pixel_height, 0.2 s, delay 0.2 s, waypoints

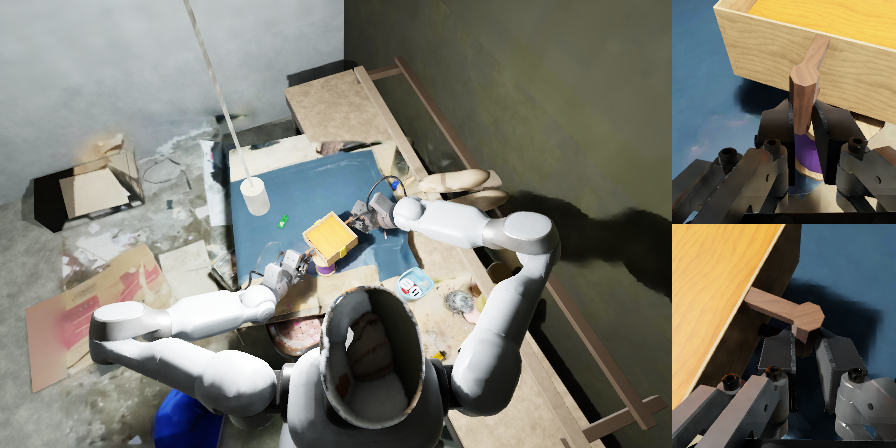R 35 1183 680, -56 76 33, 46 -4 89, 14. L -114 1190 555, 43 51 74, 88 -5 -47, 14. Camera 1342, -1 87 50, 100 2 0

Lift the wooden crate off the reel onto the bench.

R358214161501515500486 L310241154501514500486
